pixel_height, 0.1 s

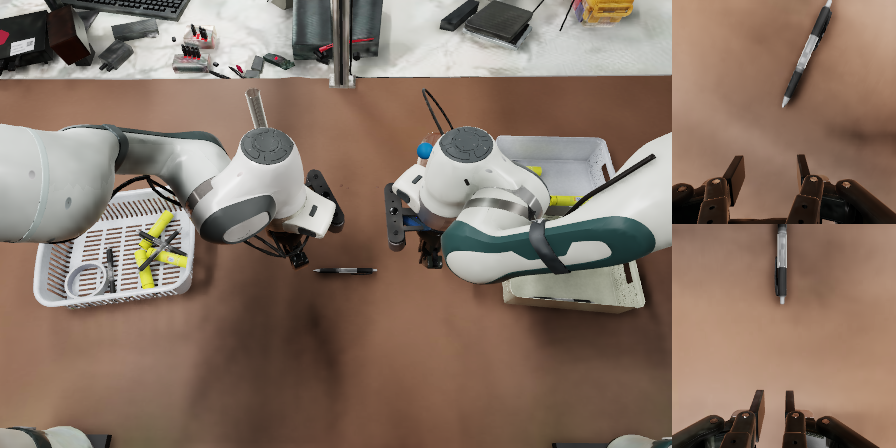R 166 834 385, -1 100 0, 0 0 100, 20. L -103 827 385, 0 100 0, 43 0 -90, 48. Camera 937, -2 88 48, 100 2 0

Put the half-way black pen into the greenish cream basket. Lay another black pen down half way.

R401254095500500499499 L263258111500465500501
